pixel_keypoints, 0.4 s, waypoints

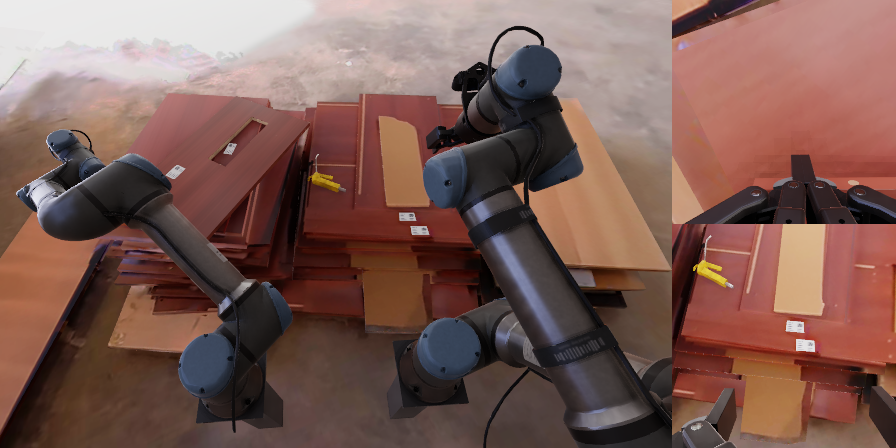R 263 -169 793, -2 12 99, 100 -9 3, 88. L -831 -84 1320, -5 54 84, 48 -72 49, 0. Camera 1201, -2 -57 -82

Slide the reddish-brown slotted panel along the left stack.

L261438497280468495278470499
